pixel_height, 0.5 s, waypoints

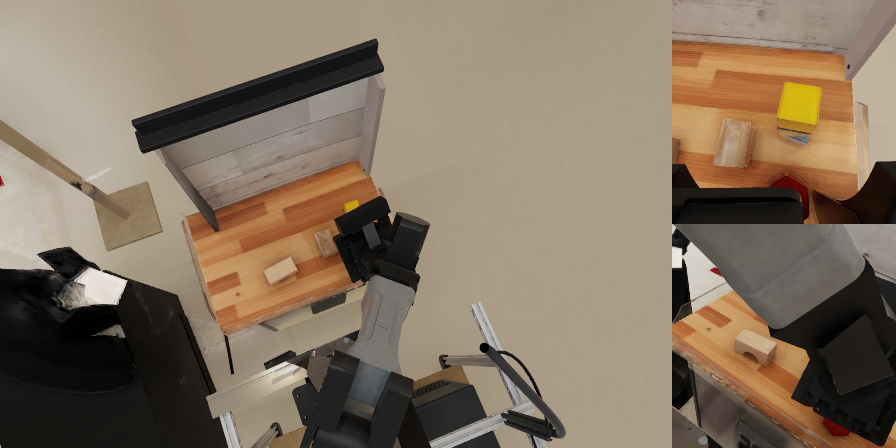R 54 948 200, -32 78 55, 88 2 48, 59. Camera 975, 0 96 27, 100 0 0

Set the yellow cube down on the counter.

R369226133507520497494
